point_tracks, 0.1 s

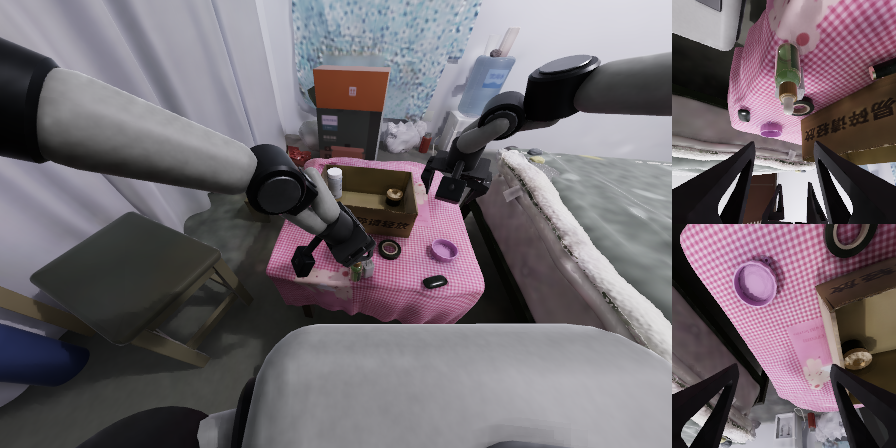R 268 -71 484, 13 60 79, -85 -34 40, 83. L 51 45 414, 52 40 76, -44 -64 63, 54. Base. Camera 461, -1 -70 -72
0: (466.1, 150.1, 0.389)
1: (470.8, 200.7, 0.463)
2: (425.2, 188.6, 0.504)
10: (329.0, 222.6, 0.323)
11: (351.7, 233.9, 0.437)
12: (370.3, 259.2, 0.391)
base: (0.000, 0.000, 0.000)

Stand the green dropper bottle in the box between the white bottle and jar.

0: (477.5, 157.7, 0.381)
1: (479.0, 209.4, 0.454)
2: (430.9, 197.3, 0.491)
10: (328.8, 223.3, 0.325)
11: (351.6, 234.6, 0.439)
12: (369.7, 259.5, 0.393)
